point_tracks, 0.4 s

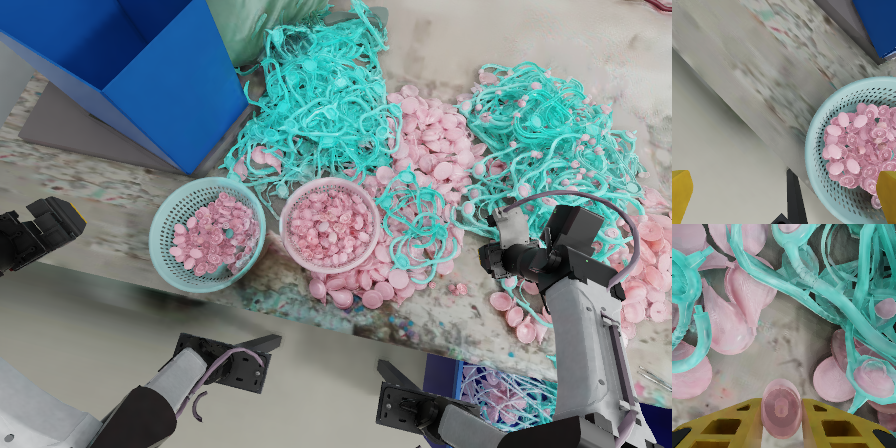R 331 60 667, -3 -6 100, 98 -21 2, 17. L -434 22 455, -24 -13 96, 83 -53 14, 94. Camera 752, 0 -28 -96
0: (528.6, 262.5, 0.547)
1: (483.7, 254.1, 0.666)
2: (500.9, 250.4, 0.667)
10: (-40.0, 258.3, 0.339)
11: (72.7, 218.1, 0.463)
12: (-3.9, 260.8, 0.447)

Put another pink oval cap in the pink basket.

0: (524.0, 259.0, 0.537)
1: (482.5, 251.3, 0.656)
2: (493.6, 248.4, 0.657)
10: (-39.9, 258.2, 0.339)
11: (72.8, 218.1, 0.463)
12: (-3.8, 260.6, 0.447)
